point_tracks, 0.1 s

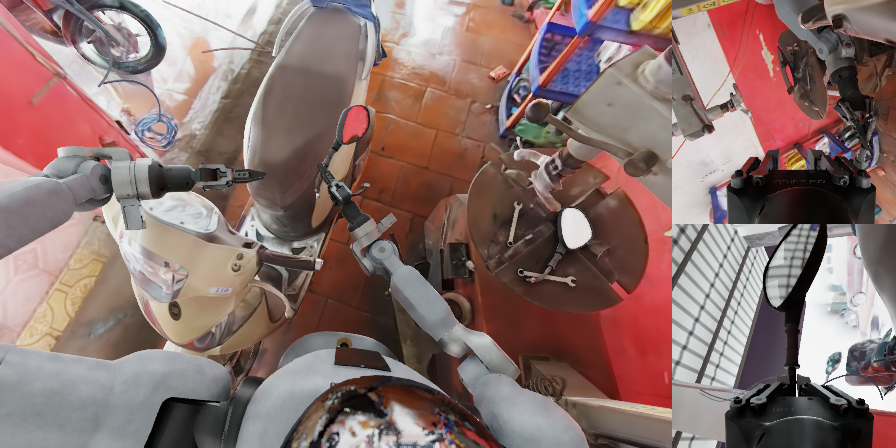R -41 -153 880, -56 -83 -1, -19 11 98, 9. L -153 -95 655, 93 -8 35, -35 1 94, 34. Camera 962, 0 -36 -93
0: (345.9, 203.9, 0.882)
1: (321.6, 165.4, 0.866)
2: (320.0, 168.5, 0.894)
10: (194.2, 178.5, 0.614)
11: (257.6, 178.6, 0.681)
12: (261.1, 174.6, 0.630)

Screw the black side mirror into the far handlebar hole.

0: (340.7, 203.6, 0.873)
1: (313.2, 166.8, 0.850)
2: (311.8, 168.5, 0.869)
10: (193.0, 180.5, 0.610)
11: (257.3, 181.0, 0.675)
12: (260.3, 177.6, 0.625)
